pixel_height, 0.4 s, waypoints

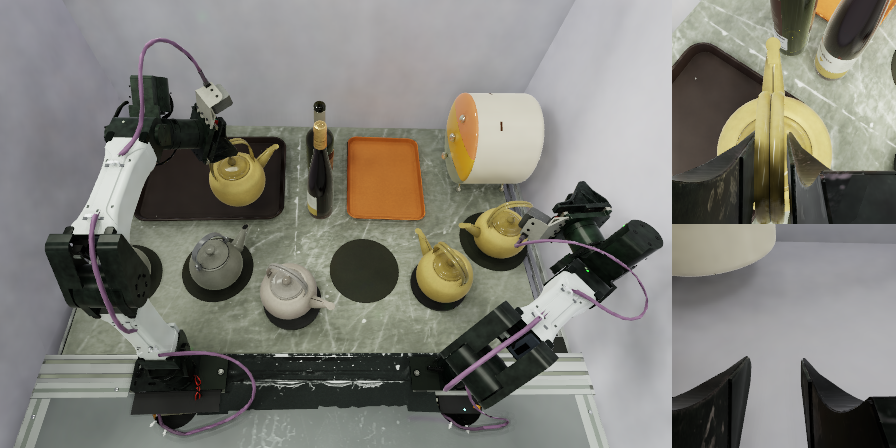R 503 636 470, -10 9 99, 0 -100 9, 34. L -209 661 596, 70 50 51, 59 -1 -81, 18. Camera 925, 3 85 52, 100 -3 0

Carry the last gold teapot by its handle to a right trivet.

R575192289500500500499 L250169342498500501482
